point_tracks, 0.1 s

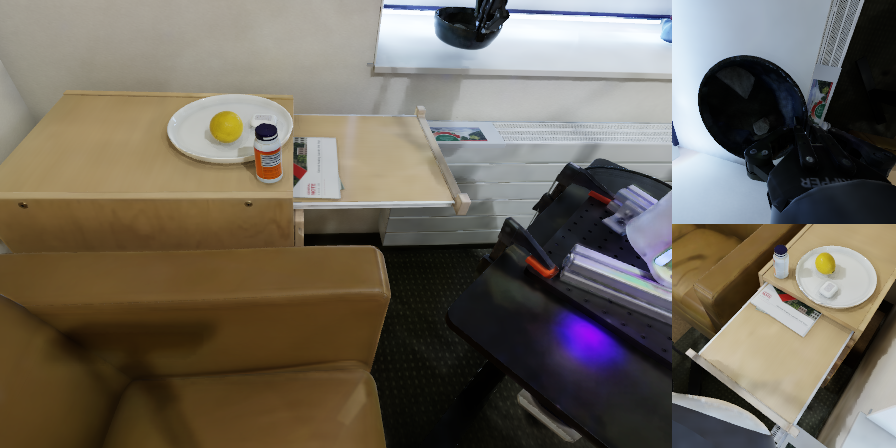R 374 -492 973, -11 58 81, 19 81 -55, 8. Camera 501, 6 -70 -71
0: (501.0, -15.7, 0.876)
1: (477.5, 32.0, 0.981)
2: (481.9, 37.8, 0.966)

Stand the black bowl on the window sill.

0: (492.6, -4.0, 0.903)
1: (470.9, 42.1, 1.005)
2: (473.9, 46.2, 0.994)
